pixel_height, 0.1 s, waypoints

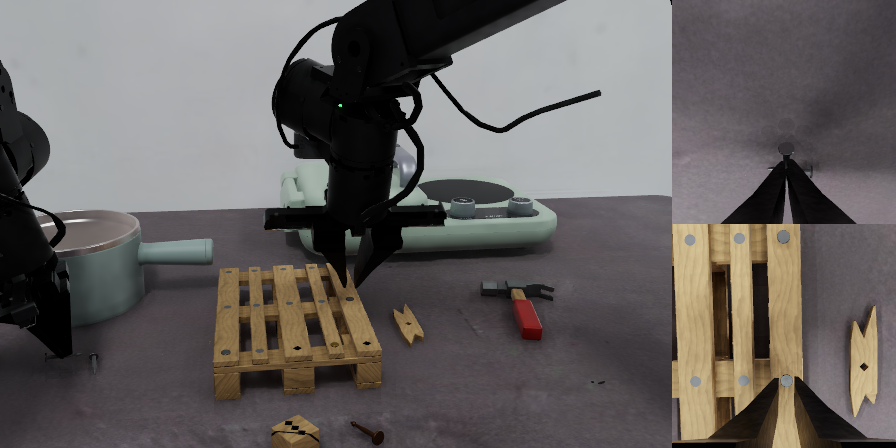R 15 250 609, -6 94 34, 99 2 13, 9. L -248 284 531, 24 96 13, -38 -3 92, 2. Camera 315, 0 30 95, 100 0 0

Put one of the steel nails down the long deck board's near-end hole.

R390265074501500500540 L076327048510519498498
